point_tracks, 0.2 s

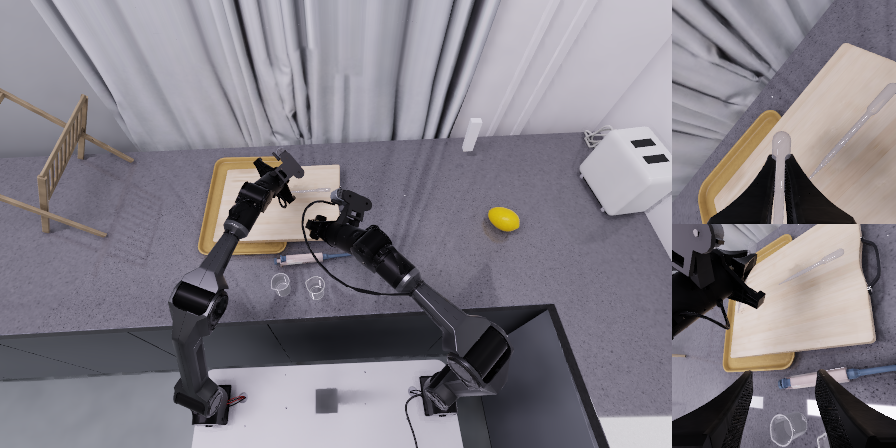R -35 9 863, -49 -16 86, 80 30 52, 49. L -154 -142 1020, 13 -37 92, 64 74 20, 7. Camera 950, -1 -52 -86
0: (347.1, 237.3, 0.760)
1: (309.4, 223.5, 0.845)
2: (332.8, 231.8, 0.881)
10: (269.6, 185.5, 0.909)
11: (285.5, 177.9, 1.023)
12: (279.3, 170.8, 1.017)

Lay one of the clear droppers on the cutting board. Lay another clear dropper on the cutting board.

0: (348.7, 250.7, 0.763)
1: (308.2, 239.1, 0.845)
2: (335.2, 240.9, 0.884)
10: (276.2, 185.7, 0.902)
11: (291.5, 180.2, 1.017)
12: (287.6, 173.8, 1.013)
